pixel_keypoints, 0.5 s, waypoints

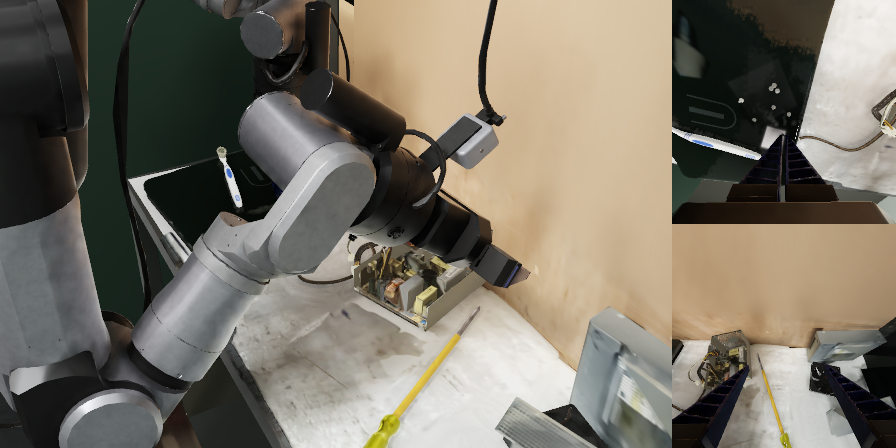R 162 24 821, 68 21 70, 56 48 -68, 103. L -83 -45 1214, 0 82 57, 66 43 -61, 7. Camera 716, 0 -82 -57

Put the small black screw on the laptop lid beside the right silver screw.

L444363506452468507443458505
